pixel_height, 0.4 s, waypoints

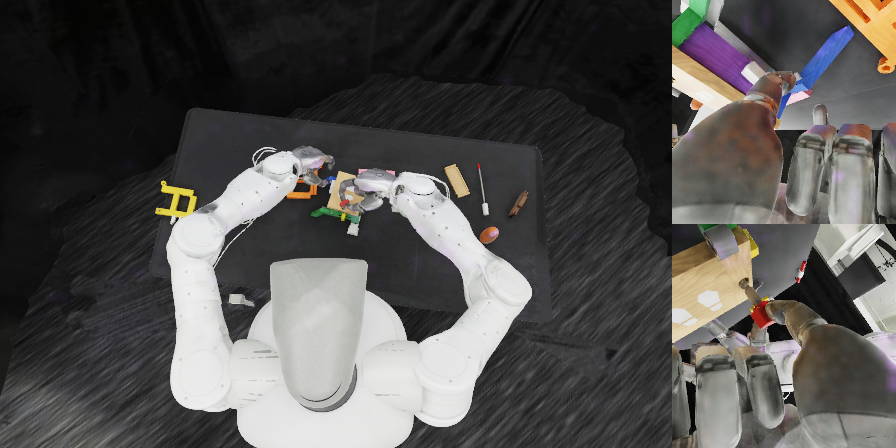R 16 1132 415, -65 71 -27, 43 5 -90, 8, tips -39 -87 193, -39 -101 194, -24 -78 98, -3 -82 92, 18 -87 80. L -39 1206 534, 34 94 -4, 25 -5 97, 36, tips -46 71 198, -46 117 198, -25 75 101, -5 78 96, 15 80 86. Camera 1288, -1 96 30, 100 1 0

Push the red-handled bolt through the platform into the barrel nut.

R345203155500499500492t500500500r500500500 L326175083500500500499i500500500l500500500
